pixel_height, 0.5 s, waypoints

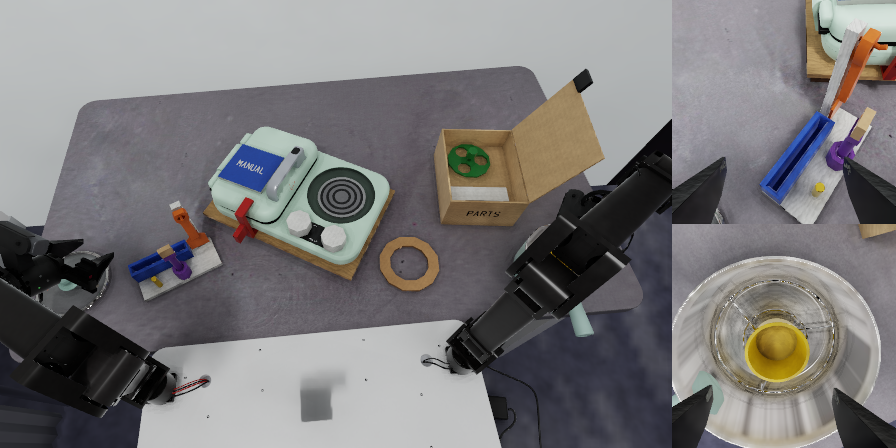R 471 722 356, -1 100 4, 49 -3 87, 71. L -462 666 327, 31 61 72, 92 0 -40, 71. Camera 865, -1 87 50, 100 1 0

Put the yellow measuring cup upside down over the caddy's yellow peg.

R575250133499502505501 L093251199500500500501
